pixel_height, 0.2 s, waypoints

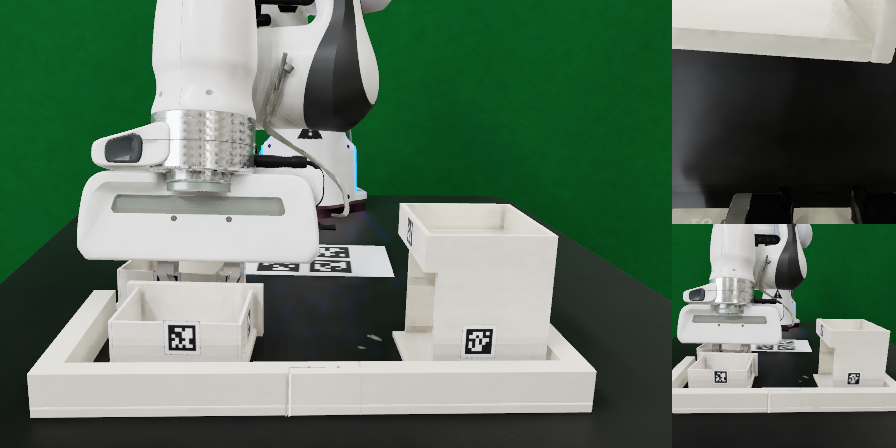R -110 209 576, 1 97 -24, 100 -1 1, 19. Camera 242, 1 23 97, 100 -3 0

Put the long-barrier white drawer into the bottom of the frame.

R206264067500469500497
